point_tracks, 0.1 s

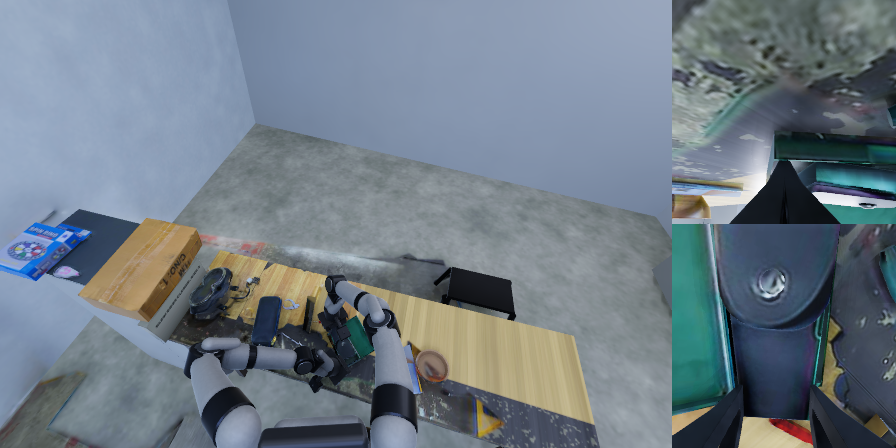R -6 414 1167, 8 79 61, -89 33 -31, 40. L 29 523 1090, 45 34 82, -57 -59 56, 0. Camera 1184, -2 -68 -73
0: (331.8, 310.1, 1.094)
1: (341.2, 325.2, 1.177)
2: (327.8, 332.0, 1.158)
10: (328.6, 367.2, 0.992)
11: (342.4, 363.0, 1.096)
12: (345.6, 367.7, 1.085)

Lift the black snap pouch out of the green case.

0: (329.6, 304.8, 1.096)
1: (340.1, 322.6, 1.169)
2: (328.0, 328.6, 1.153)
10: (328.4, 366.8, 0.992)
11: (342.1, 362.8, 1.097)
12: (345.3, 367.4, 1.086)
